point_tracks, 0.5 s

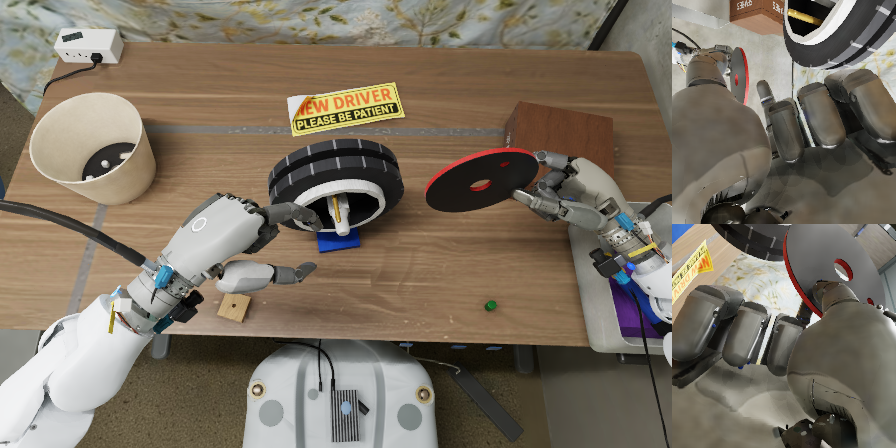R 251 -54 604, -100 7 -3, 7 88 -47, 4, tips -29 -165 229, -29 -177 229, -9 -152 134, 12 -153 130, 32 -156 123. L -34 30 558, 73 13 67, 15 -99 4, 39, tips -56 145 228, -56 195 230, -23 155 128, -2 156 126, 18 165 120. Camera 823, 0 -41 -91
0: (598.6, 180.2, 0.608)
1: (512.7, 178.5, 0.610)
2: (517.3, 192.9, 0.599)
3: (-0.029, -0.165, 0.229)
4: (-0.029, -0.177, 0.229)
5: (-0.009, -0.152, 0.134)
6: (0.012, -0.153, 0.130)
7: (0.032, -0.156, 0.123)
10: (226.8, 236.9, 0.478)
11: (313.5, 224.9, 0.559)
12: (306.8, 269.6, 0.557)
13: (-0.056, 0.145, 0.228)
14: (-0.056, 0.195, 0.230)
15: (-0.023, 0.155, 0.128)
16: (-0.002, 0.156, 0.126)
17: (0.018, 0.165, 0.120)

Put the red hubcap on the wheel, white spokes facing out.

0: (601.9, 142.3, 0.562)
1: (509.7, 172.2, 0.580)
2: (516.6, 185.0, 0.573)
10: (248.4, 241.1, 0.456)
11: (334.6, 227.6, 0.538)
12: (318.1, 266.5, 0.551)
14: (-0.055, 0.195, 0.230)
